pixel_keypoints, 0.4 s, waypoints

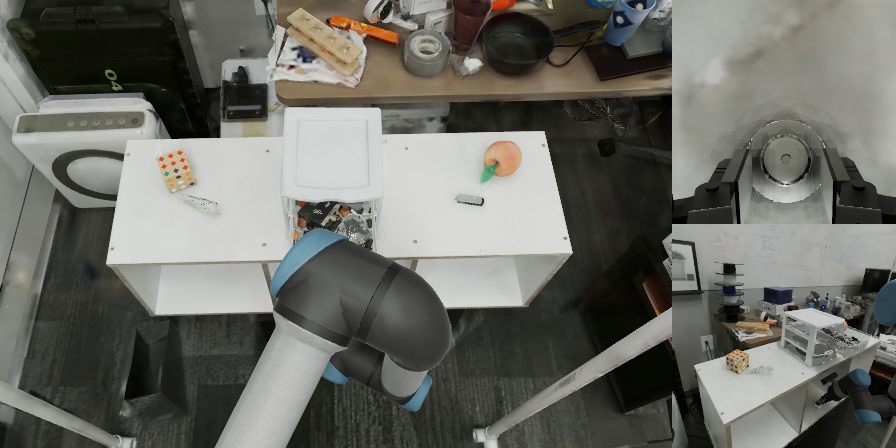R 50 149 1406, -1 -4 100, 100 -2 1, 33. Camera 1053, 0 -46 -89

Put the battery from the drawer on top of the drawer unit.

R559630389541620398562617399
